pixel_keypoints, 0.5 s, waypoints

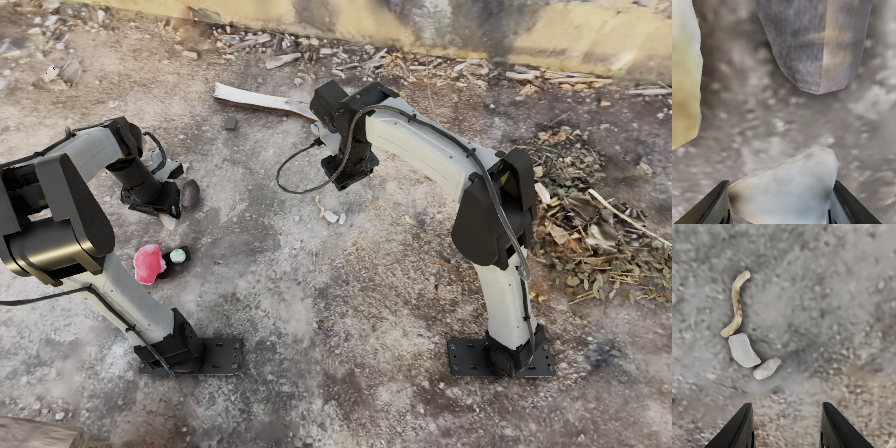R 19 -92 738, -11 35 93, 82 -50 28, 33. L -400 -26 793, 2 49 87, 99 13 -9, 46. Camera 733, -2 -46 -89

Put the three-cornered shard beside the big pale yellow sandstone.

R495397528482447525499433522 L309445527346488527323484525
